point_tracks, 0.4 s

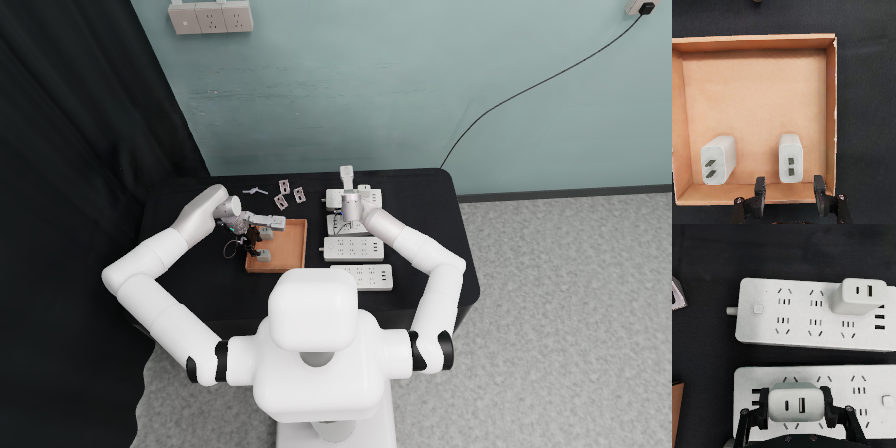R 39 -45 1447, -4 0 100, 100 -8 4, 48. L -269 75 1376, 22 48 85, -2 87 -49, 47. Camera 1317, -1 -51 -86
0: (349.2, 210.4, 1.328)
1: (337.4, 212.2, 1.446)
2: (356.1, 210.7, 1.449)
10: (242.6, 229.3, 1.275)
11: (256.2, 254.8, 1.360)
12: (258.4, 237.2, 1.393)

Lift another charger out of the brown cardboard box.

0: (349.1, 210.8, 1.330)
1: (343.6, 212.1, 1.450)
2: (349.9, 211.6, 1.450)
10: (246.1, 234.9, 1.303)
11: (259.1, 259.9, 1.387)
12: (261.3, 242.4, 1.421)
